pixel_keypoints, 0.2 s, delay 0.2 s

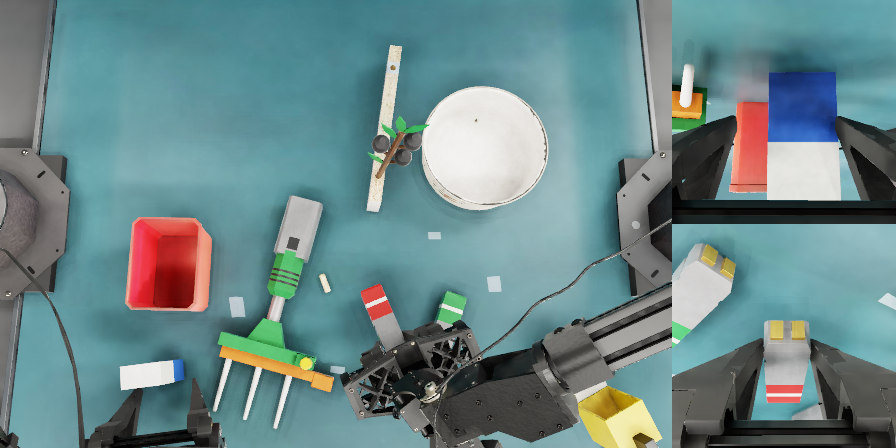R 75 154 725, -11 -6 99, -91 40 -8, 28. L -207 210 717, -9 -58 81, -99 12 -3, 63. Camera 791, 0 -20 -98

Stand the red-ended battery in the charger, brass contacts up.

R623676433617677439590696439 L316879500296764500367750500
